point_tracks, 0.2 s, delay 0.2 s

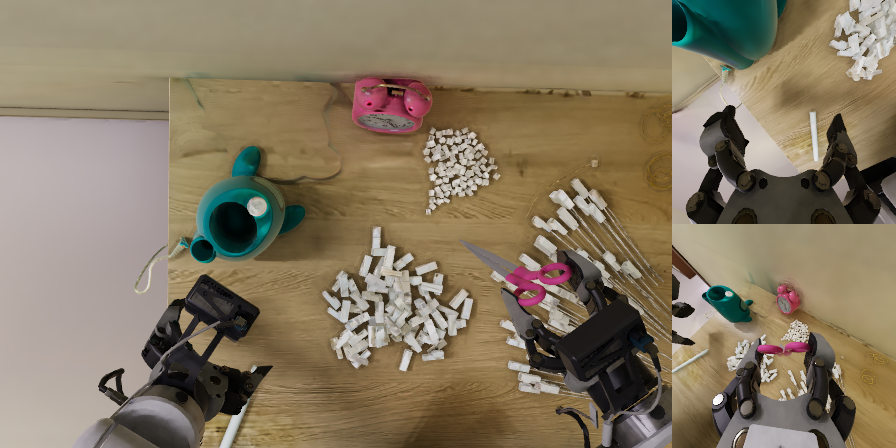R 193 50 756, -54 -76 35, 83 -56 6, 61. L -131 132 879, 18 -36 92, 85 53 4, 111. Camera 949, 9 7 -99
0: (616.9, 379.0, 0.713)
1: (500.6, 299.4, 0.754)
2: (568.1, 252.7, 0.758)
10: (181.5, 401.0, 0.769)
11: (269.3, 370.8, 0.882)
12: (170.4, 310.2, 0.876)

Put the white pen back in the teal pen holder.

0: (616.7, 379.1, 0.714)
1: (517.6, 287.6, 0.755)
2: (551.0, 264.5, 0.757)
10: (260.6, 400.5, 0.763)
11: (296.6, 394.6, 0.887)
12: (219.9, 361.8, 0.878)
